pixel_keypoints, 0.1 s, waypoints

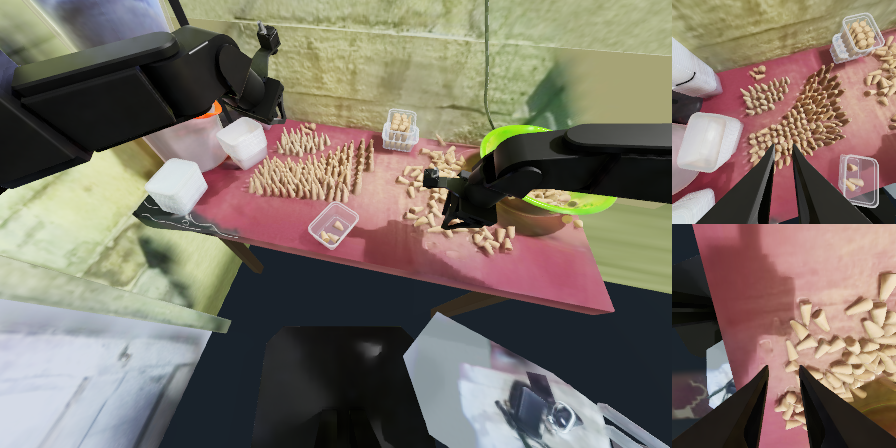R 240 -10 460, -17 47 87, 29 -82 49, 34. L -123 -227 451, 27 -2 96, 88 41 -24, 19. Base. Camera 465, 0 -51 -86

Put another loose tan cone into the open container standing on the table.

R663443518617511511618477517 L402288499451346497434336501 B500500500
